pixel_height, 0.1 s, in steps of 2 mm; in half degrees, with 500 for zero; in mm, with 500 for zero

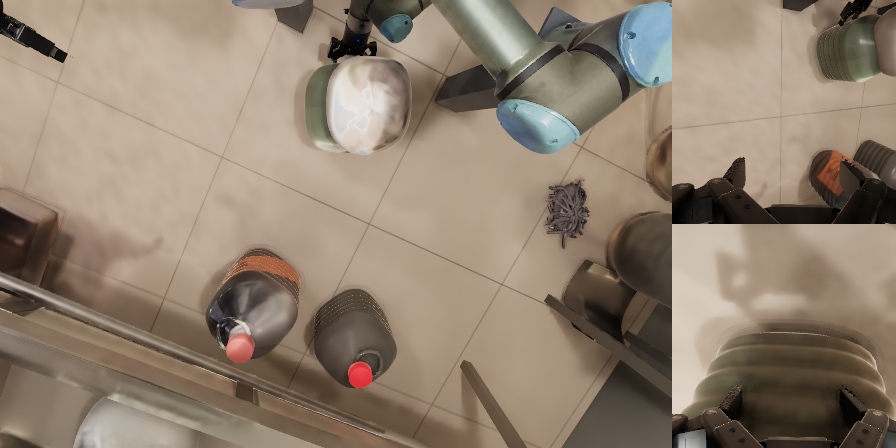R 105 1417 193, -12 81 -58, 99 10 -6, 88. L -523 894 150, 29 89 -34, 83 -42 -38, 87. Camera 1531, 4 97 -22, 100 -5 0

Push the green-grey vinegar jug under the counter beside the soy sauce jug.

R349072058498499500500 L050051319500500500501
